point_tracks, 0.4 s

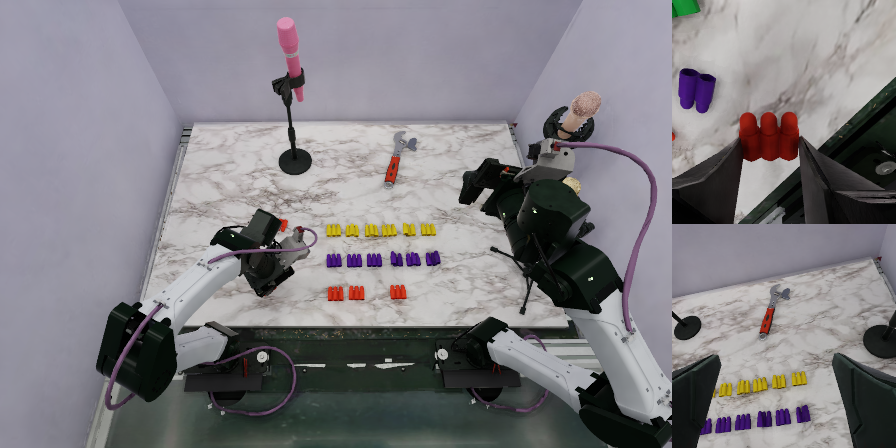R 288 -86 683, 3 -77 63, 98 14 13, 87. L -177 153 928, 21 36 91, 55 72 -42, 40. Camera 947, 0 -51 -86
0: (508.1, 228.1, 0.607)
1: (463.9, 173.3, 0.676)
2: (517.0, 182.3, 0.690)
10: (245.5, 272.9, 0.819)
11: (271.8, 293.7, 0.916)
12: (260.6, 275.2, 0.940)

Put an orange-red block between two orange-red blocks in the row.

0: (508.2, 228.1, 0.607)
1: (464.0, 173.2, 0.676)
2: (517.2, 182.3, 0.690)
10: (275.2, 272.6, 0.814)
11: (295.7, 288.5, 0.918)
12: (282.8, 277.8, 0.932)
